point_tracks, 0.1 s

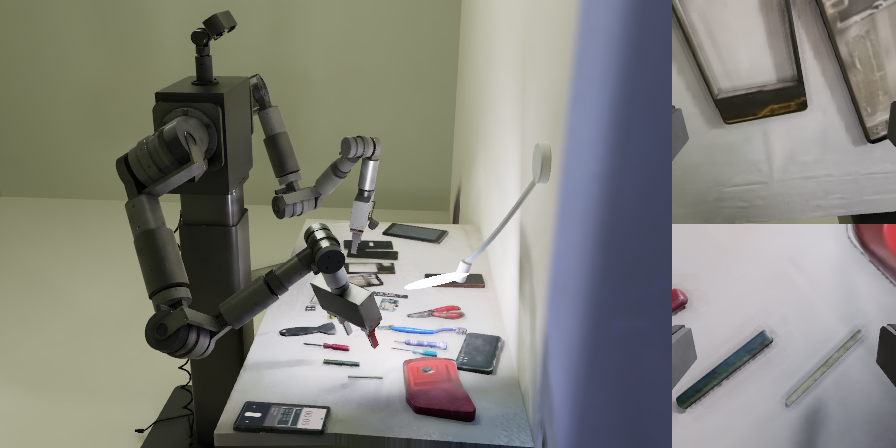R 56 251 1585, 31 75 58, 69 25 -68, 73. L 61 59 2098, -14 92 35, -18 33 -93, 80. Camera 869, 0 -94 -34
0: (345.2, 299.1, 1.515)
1: (346.7, 328.8, 1.617)
2: (376.2, 343.7, 1.553)
10: (362.8, 206.0, 2.055)
11: (353.9, 249.8, 2.051)
12: (358.9, 237.9, 2.144)

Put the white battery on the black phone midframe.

0: (364.0, 289.6, 1.526)
1: (355.2, 326.3, 1.613)
2: (387.3, 336.3, 1.568)
10: (354.1, 213.2, 2.001)
11: (344.7, 258.2, 1.999)
12: (351.5, 245.3, 2.091)
